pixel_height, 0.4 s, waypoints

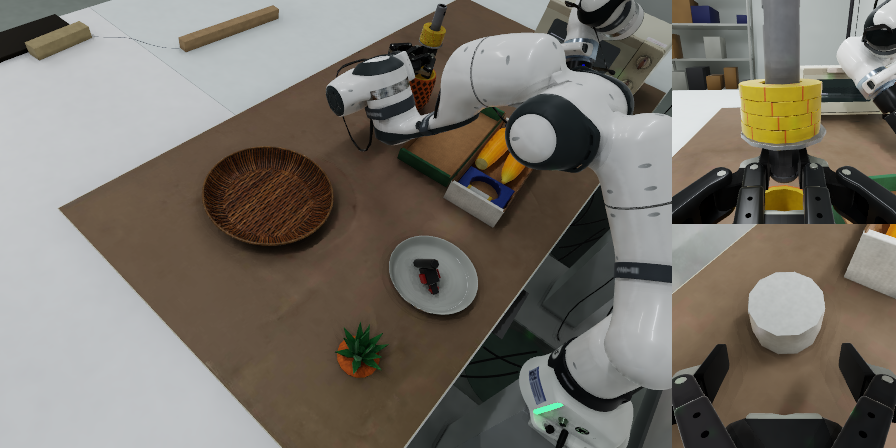R 745 719 975, -7 66 -75, -99 1 10, 87. L 319 595 1039, 70 0 71, 71 0 -70, 25. Camera 761, 11 79 61, 99 -13 0

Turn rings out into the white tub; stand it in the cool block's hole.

R562125031502497501501 L429051166500500500475
